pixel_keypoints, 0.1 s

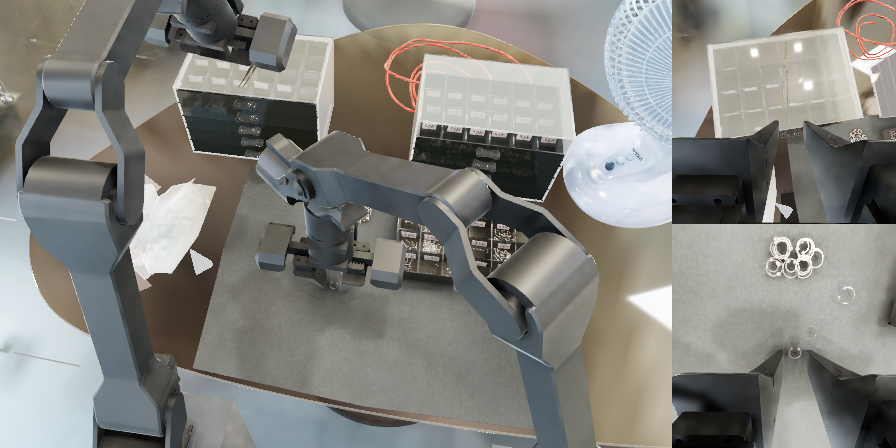R -4 82 778, 2 57 82, 98 14 -13, 20. L -133 -221 747, 14 15 98, 95 26 -17, 23. Camera 702, 0 -56 -83

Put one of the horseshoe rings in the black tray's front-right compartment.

R493515502482583503513589502 L367181500416258500384247501
